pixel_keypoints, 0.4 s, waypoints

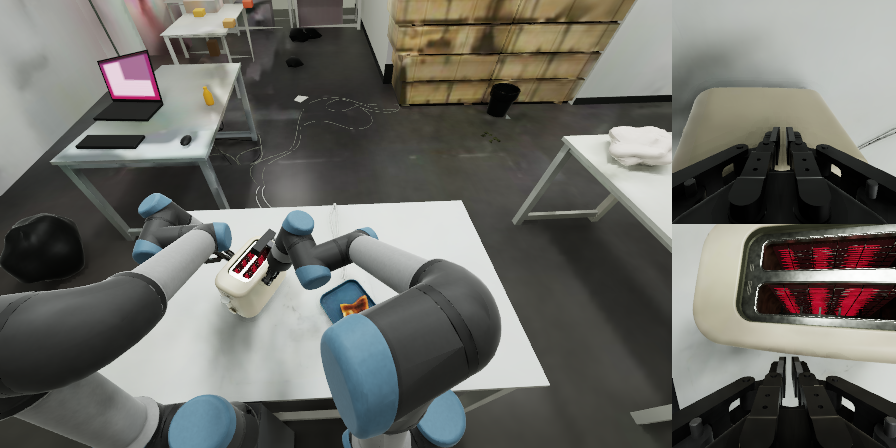R -212 178 906, -42 63 65, 34 -55 76, 8. L -361 108 958, 44 55 71, 33 -83 44, 8. Camera 973, -1 -66 -75

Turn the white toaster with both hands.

R456546505441586495445573504 L373530480401549487398561485
